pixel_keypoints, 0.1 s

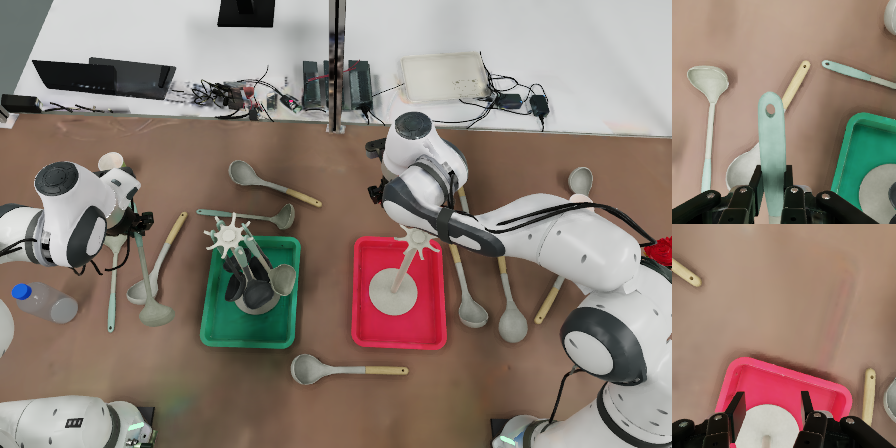R 147 -63 1154, 1 35 94, 96 -27 9, 50. L -488 19 1081, -5 27 96, 97 -20 10, 19. Camera 1267, 2 -42 -91

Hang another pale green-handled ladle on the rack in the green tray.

R581416556563458545585450546 L287520433317531441308529445
